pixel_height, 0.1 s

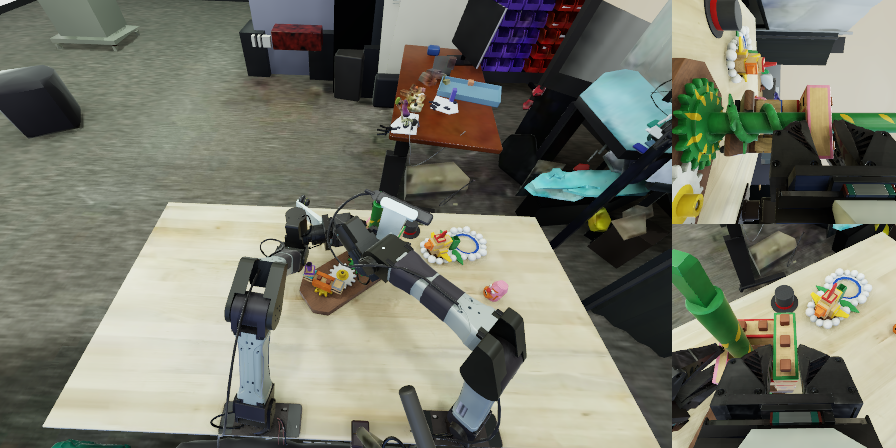R 174 640 472, 46 51 73, 84 0 -53, 31. L 89 669 530, 98 1 22, 0 -100 1, 31. Camera 865, 2 78 63, 100 -2 0

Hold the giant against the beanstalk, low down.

R390243208493498499515 L361228197500500500469
